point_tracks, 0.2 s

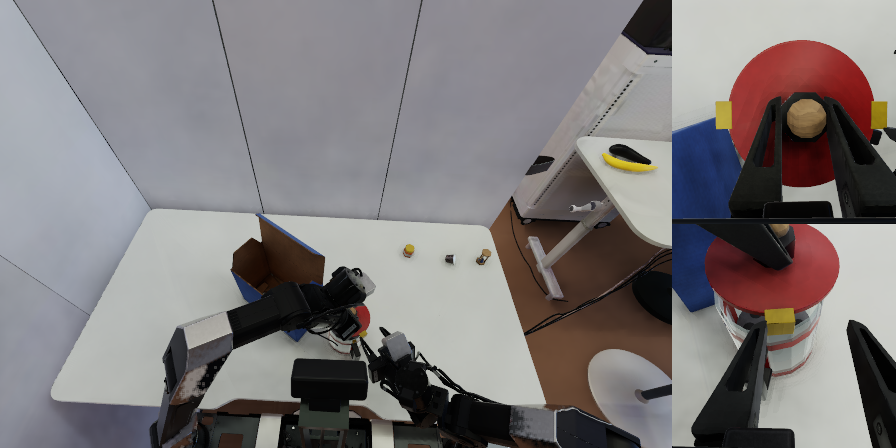R 86 258 715, -44 -45 78, 89 -34 31, 50. L 35 209 733, 43 26 87, 57 67 -48, 28. Camera 853, 3 -62 -78
0: (406.2, 381.5, 0.622)
1: (360.4, 344.4, 0.704)
2: (386.7, 330.4, 0.726)
10: (327.9, 312.8, 0.629)
11: (357.3, 321.9, 0.721)
12: (345.2, 305.4, 0.744)

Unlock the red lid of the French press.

0: (415.1, 360.4, 0.641)
1: (371.7, 324.9, 0.727)
2: (397.6, 313.0, 0.746)
10: (324.4, 305.0, 0.613)
11: (354.8, 311.0, 0.707)
12: (350.1, 303.7, 0.718)
